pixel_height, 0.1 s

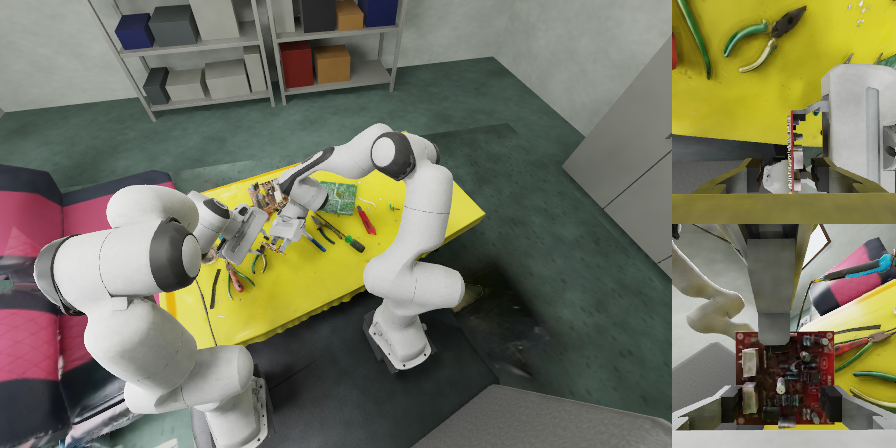R -214 903 554, -42 30 -86, -58 64 51, 65. L -259 867 542, 69 71 -11, 44 -30 85, 42. Camera 1056, 0 81 59, 100 0 0

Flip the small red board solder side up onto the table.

R278248152500500500489 L266245177501497500499
